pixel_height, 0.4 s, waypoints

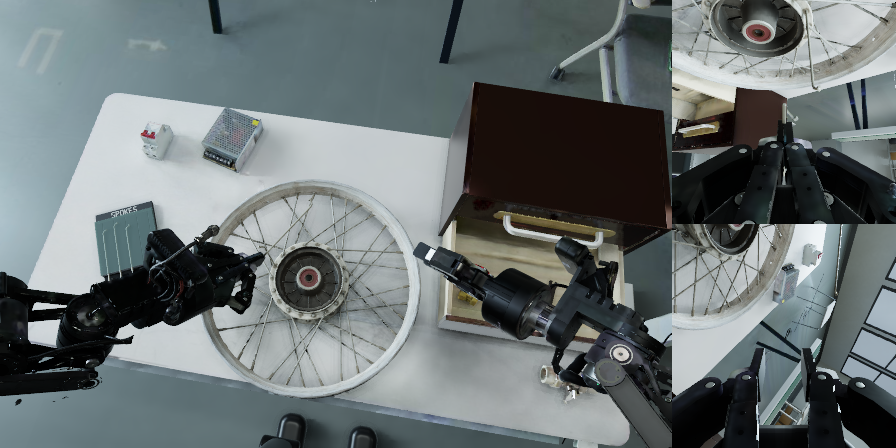R 131 645 207, -63 50 59, -56 -82 10, 30. L -125 706 218, 57 65 51, -68 2 74, 2. Camera 950, 0 93 37, 100 0 0

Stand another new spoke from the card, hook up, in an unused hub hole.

R393250319498500503501 L280262252504520495498
